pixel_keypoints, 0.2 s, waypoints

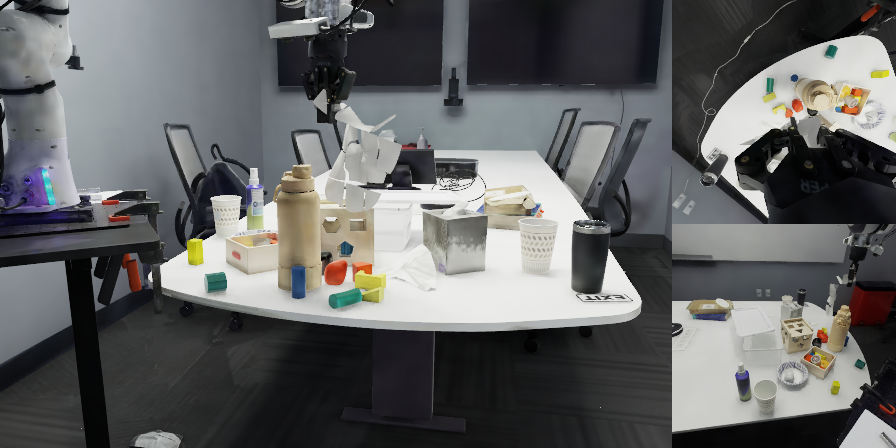R -18 -210 1212, -1 98 20, -68 -16 71, 25. Camera 403, -1 -98 -20

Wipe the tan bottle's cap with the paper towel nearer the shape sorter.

R467240484470335492465335479
